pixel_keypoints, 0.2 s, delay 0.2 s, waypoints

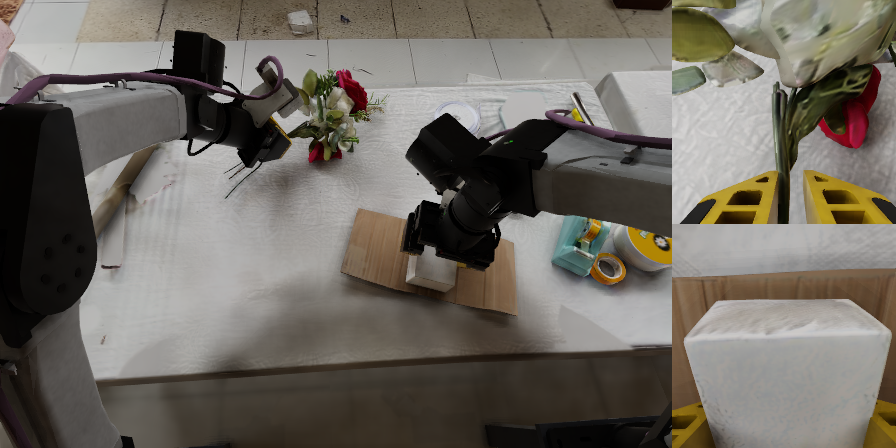R 148 45 570, -10 43 90, 97 25 -1, 58. L -91 -144 645, 58 -1 82, 54 76 -36, 12. Camera 556, 3 -44 -90

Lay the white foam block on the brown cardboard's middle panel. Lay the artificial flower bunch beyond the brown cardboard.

R631497505565535506632561504 L389352499455394489437355508
